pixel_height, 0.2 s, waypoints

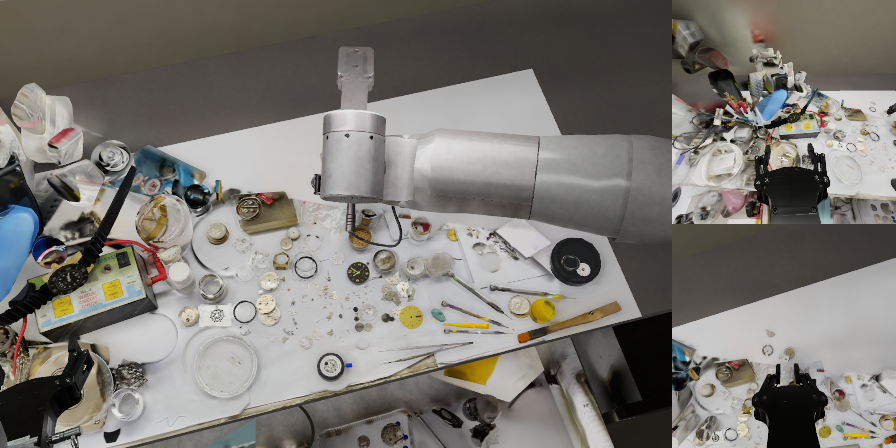R 18 800 400, 1 94 35, 100 1 -5, 25. L -303 687 146, -27 58 77, 95 2 32, 70. Camera 847, 0 92 40, 100 0 0

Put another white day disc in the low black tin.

R348193041500501500501 L036365159500500500500
